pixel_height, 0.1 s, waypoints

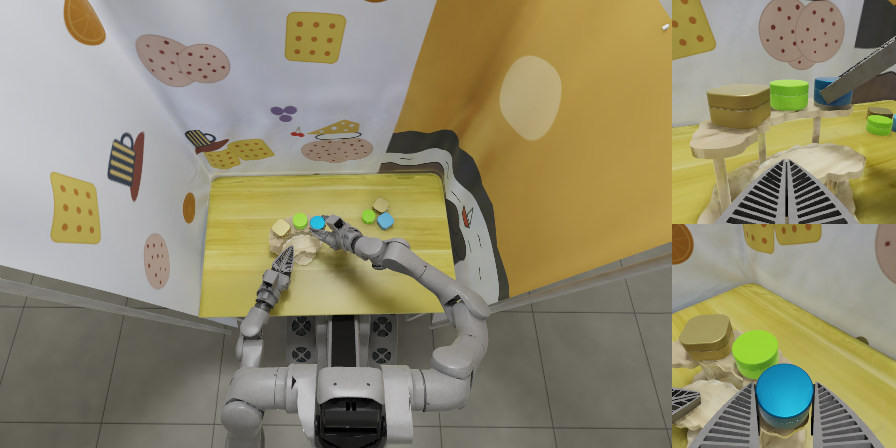R -63 1256 460, -57 64 52, 68 0 74, 57. L -170 1320 381, 33 26 91, 94 0 -34, 0. Camera 1398, 0 94 34, 100 0 0

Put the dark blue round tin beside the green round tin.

R318225139500501499513 L291249078499499500500
